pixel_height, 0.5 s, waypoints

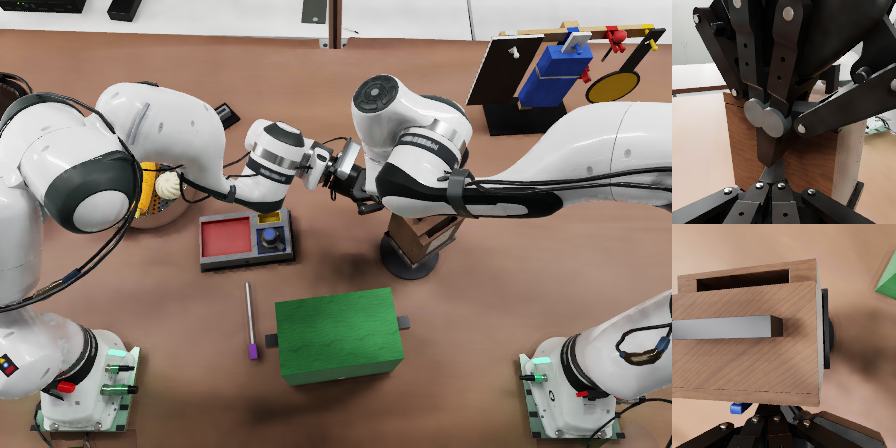R 149 873 466, 26 96 4, -79 24 -57, 0. L 151 906 466, 91 21 -36, -37 0 -93, 0. Camera 1105, 1 91 42, 100 -1 0

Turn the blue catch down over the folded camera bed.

R405197236501501500499 L401204201500500500501
